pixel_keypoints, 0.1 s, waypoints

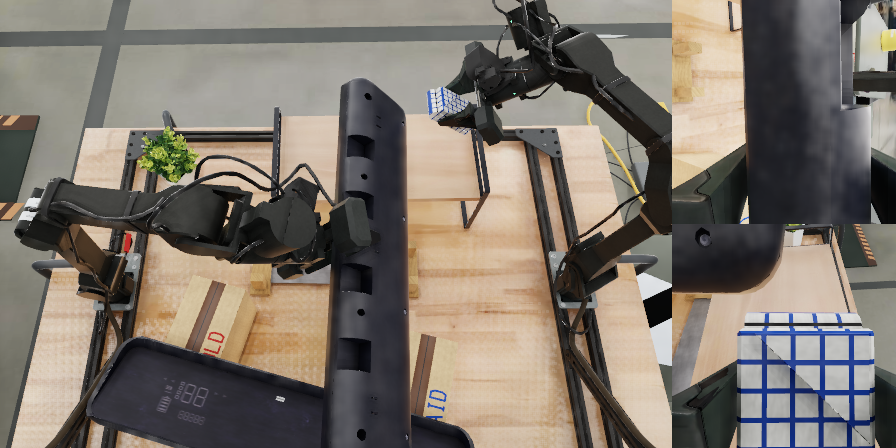R 191 -204 914, -82 26 52, 1 -89 46, 54. L 34 29 731, 80 4 60, 58 -31 -76, 55. Camera 1015, 0 -41 -91

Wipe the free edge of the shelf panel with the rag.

R673303487607362495604322488 L451524499537517507512535491
